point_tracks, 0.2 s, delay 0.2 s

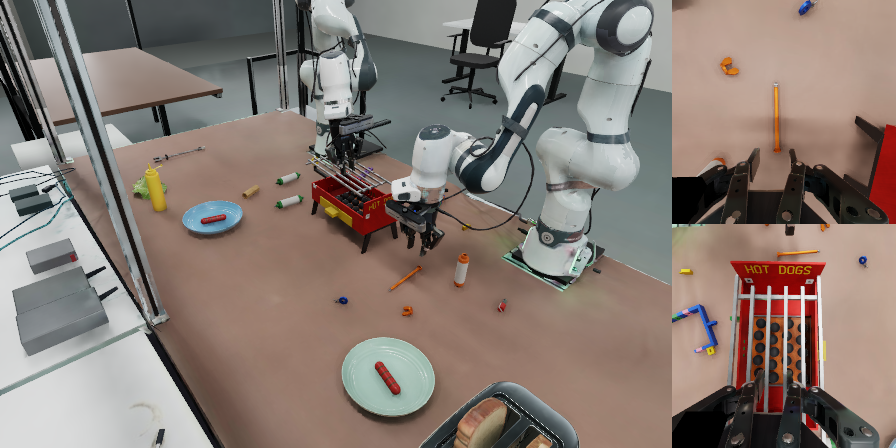R 35 -175 1375, 13 91 39, -80 33 -49, 29. L 226 66 1188, 0 80 60, -69 -44 58, 38. Camera 806, 0 -84 -55
0: (342.2, 132.7, 1.328)
1: (353.0, 167.7, 1.387)
2: (340.9, 171.8, 1.363)
10: (422.4, 212.8, 1.116)
11: (408.8, 243.0, 1.205)
12: (425.4, 252.8, 1.172)

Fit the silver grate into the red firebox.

0: (342.9, 144.1, 1.348)
1: (350.1, 179.4, 1.400)
2: (345.2, 181.1, 1.390)
10: (422.5, 212.8, 1.116)
11: (408.8, 243.0, 1.205)
12: (425.3, 252.8, 1.172)
